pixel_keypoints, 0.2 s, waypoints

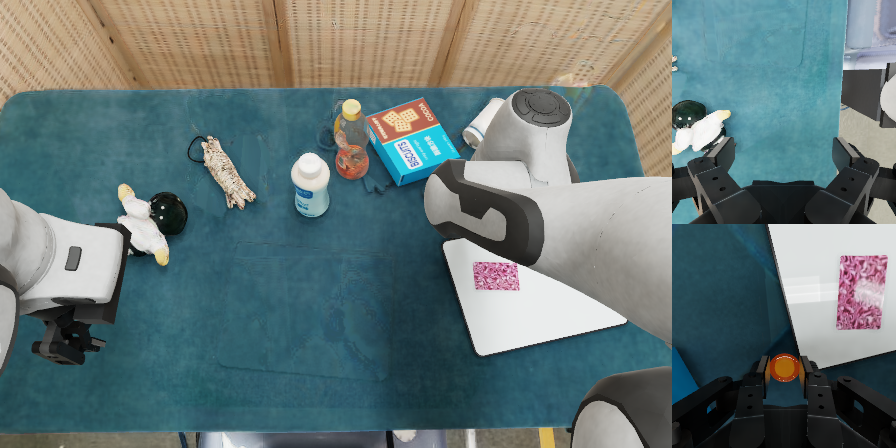R 245 -16 852, 0 38 92, -3 92 -38, 27. L -283 98 560, -2 38 93, -2 93 -38, 85. Camera 867, 2 -36 -93

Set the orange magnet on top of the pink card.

R682492463656521463657537475 L214581500
